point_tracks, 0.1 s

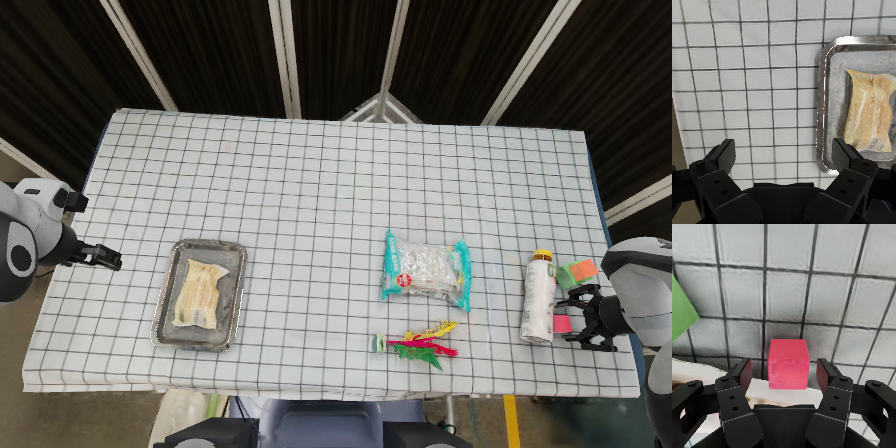R 519 219 815, -29 35 89, 0 93 -37, 58. L -464 75 692, -3 37 93, 100 9 -1, 85. Camera 865, 3 -37 -93
0: (619.0, 314.5, 0.708)
1: (562.3, 303.8, 0.829)
2: (570.5, 339.5, 0.801)
10: (49.0, 242.9, 0.580)
11: (120.7, 265.9, 0.691)
12: (66.4, 261.0, 0.692)

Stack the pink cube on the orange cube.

0: (616.3, 316.0, 0.719)
1: (560.9, 305.7, 0.840)
2: (569.2, 340.9, 0.811)
10: (48.9, 243.0, 0.580)
11: (120.6, 265.9, 0.691)
12: (66.2, 261.0, 0.692)
